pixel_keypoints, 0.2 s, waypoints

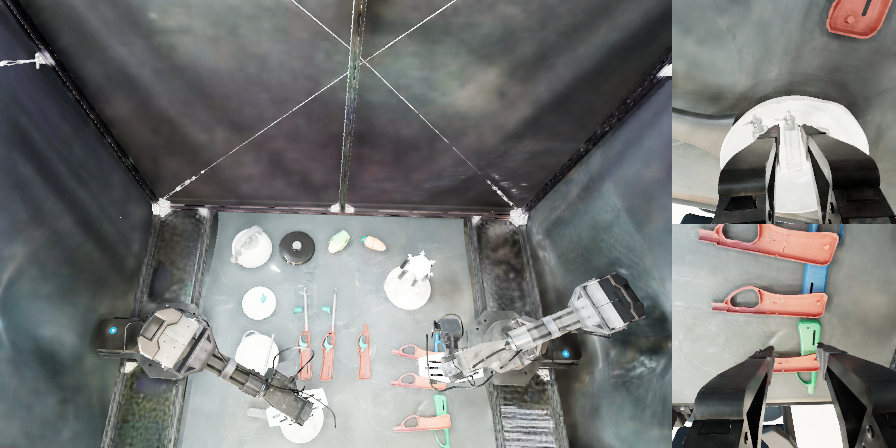R 263 382 1080, -3 43 90, 100 2 3, 31. L -99 497 1137, -5 41 91, 94 -29 18, 15. Camera 1264, 3 -42 -91

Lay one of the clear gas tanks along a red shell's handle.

R616717500592725500615725500 L461777500471774501456782500
